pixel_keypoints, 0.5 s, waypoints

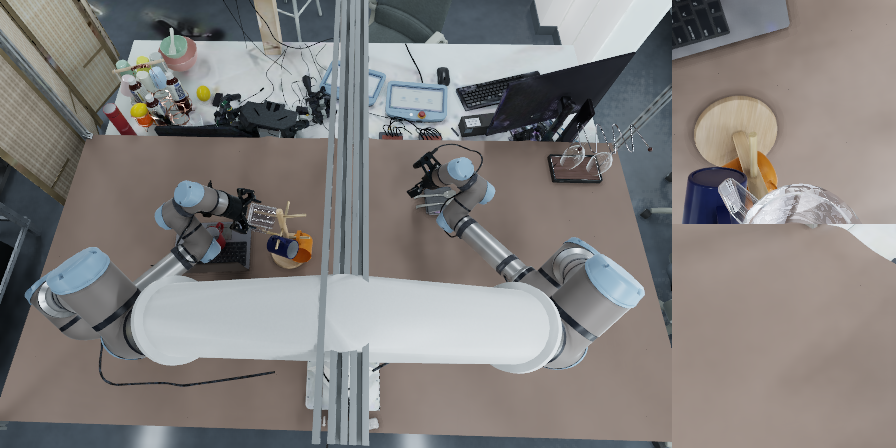R 318 -150 1730, -34 12 93, 72 -61 34, 88. L -275 -31 1510, 51 19 84, 16 -98 13, 88. Camera 1634, -1 -42 -91

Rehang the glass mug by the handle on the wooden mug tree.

R595435500570456500588433500 L395474496421474494418497499
